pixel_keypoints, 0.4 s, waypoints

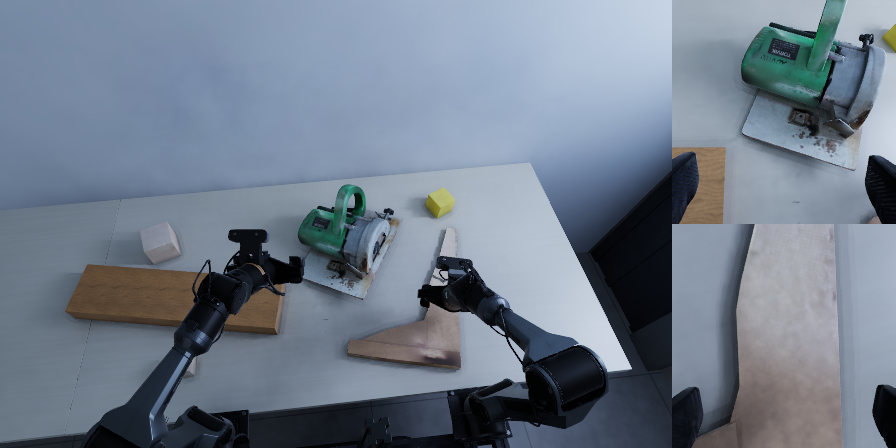R 284 196 1026, 8 28 96, 98 13 -12, 98. L -124 83 877, 29 -15 95, 95 -2 -30, 99. Camera 1053, -2 -55 -83

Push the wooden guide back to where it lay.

done
